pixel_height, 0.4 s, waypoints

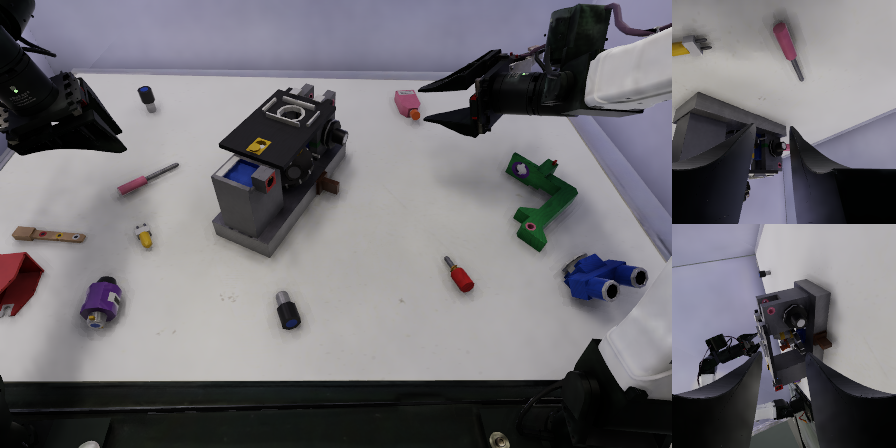R 159 335 534, -72 37 58, 28 93 -24, 43. L -320 361 459, 15 98 16, -44 -8 89, 34. Camera 483, 2 76 65, 100 -3 0

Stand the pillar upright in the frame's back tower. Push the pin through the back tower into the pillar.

R449099143489507475501 L095160085497478491501
